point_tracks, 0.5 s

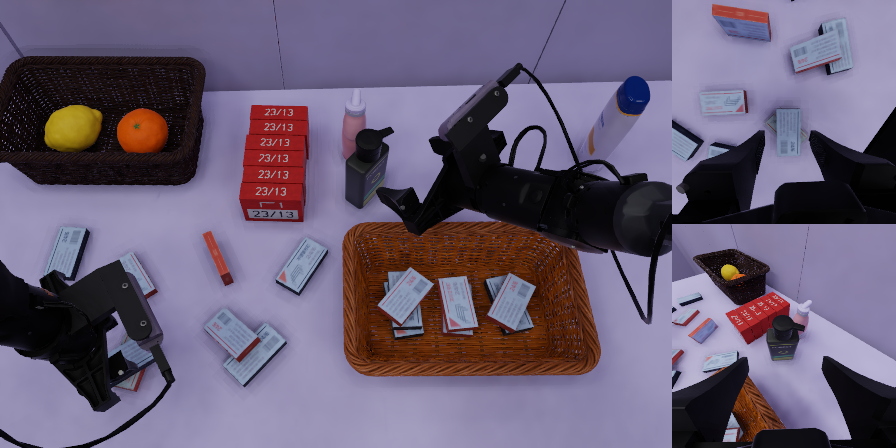R 96 -67 667, -59 -23 78, 68 -65 32, 95. L -257 144 628, 17 36 92, 54 75 -39, 59. Camera 685, 0 -47 -88
0: (491.7, 187.4, 0.574)
1: (382.8, 199.7, 0.649)
2: (442.2, 141.9, 0.686)
10: (47.9, 328.5, 0.518)
11: (129.1, 375.9, 0.613)
12: (103.6, 319.6, 0.644)

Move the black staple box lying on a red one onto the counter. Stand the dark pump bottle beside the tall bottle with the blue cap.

0: (478.0, 179.6, 0.596)
1: (371.9, 193.5, 0.665)
2: (427.6, 137.0, 0.706)
10: (50.0, 330.5, 0.520)
11: (130.5, 378.5, 0.614)
12: (105.2, 323.1, 0.645)
